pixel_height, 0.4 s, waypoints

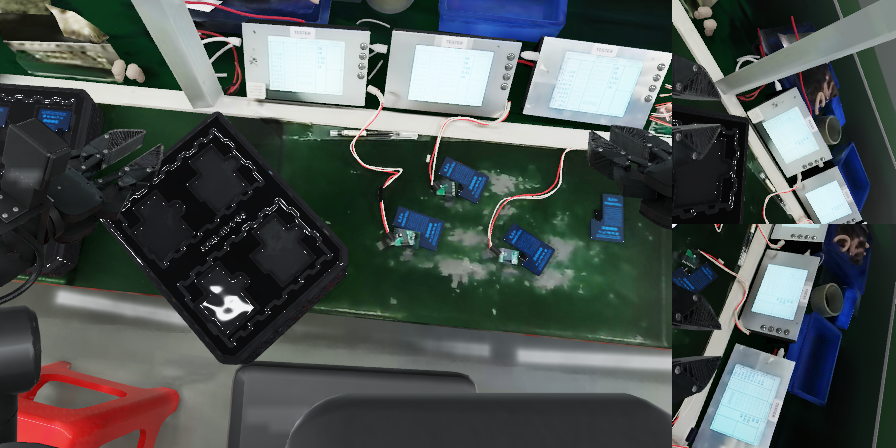R 340 643 263, -23 68 70, 96 2 30, 25. L -233 638 249, 42 60 68, 78 14 -60, 24. Camera 844, 0 97 23, 100 0 0

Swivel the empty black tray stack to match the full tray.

R582155197491494498491 L151150202501518509492
